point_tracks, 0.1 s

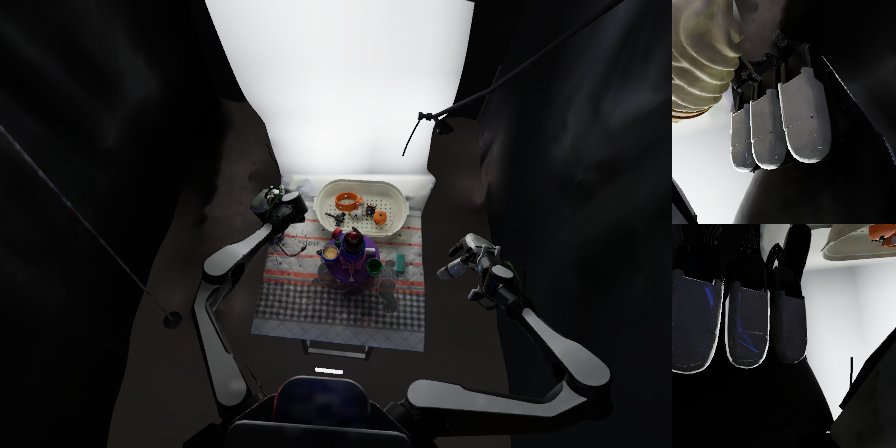R 324 115 1144, -75 8 65, -50 58 -65, 70, tips 33 120 73, 36 24 80, 22 74 7, 37 72 -7, 50 71 -23. L -171 -28 1304, 39 15 91, -88 -25 41, 45, tips 23 -106 80, 23 -34 82, 19 -76 9, 34 -74 0, 49 -77 -18. Camera 1162, 1 -52 -86
0: (490.6, 263.3, 1.066)
1: (453.4, 254.1, 1.173)
2: (443.5, 274.1, 1.115)
3: (0.033, 0.120, 0.073)
4: (0.036, 0.024, 0.080)
5: (0.022, 0.074, 0.007)
6: (0.037, 0.072, -0.007)
7: (0.050, 0.071, -0.023)
10: (263.6, 209.0, 1.195)
11: (275.8, 213.2, 1.317)
12: (292.1, 218.0, 1.290)
13: (0.023, -0.106, 0.080)
14: (0.023, -0.034, 0.082)
15: (0.019, -0.076, 0.009)
16: (0.034, -0.074, 0.000)
17: (0.049, -0.077, -0.018)

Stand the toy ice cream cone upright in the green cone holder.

0: (490.6, 263.3, 1.066)
1: (453.8, 253.4, 1.175)
2: (443.2, 274.8, 1.113)
3: (0.033, 0.119, 0.073)
4: (0.036, 0.025, 0.080)
10: (273.2, 199.9, 1.167)
11: (291.9, 207.4, 1.278)
12: (296.4, 210.2, 1.269)
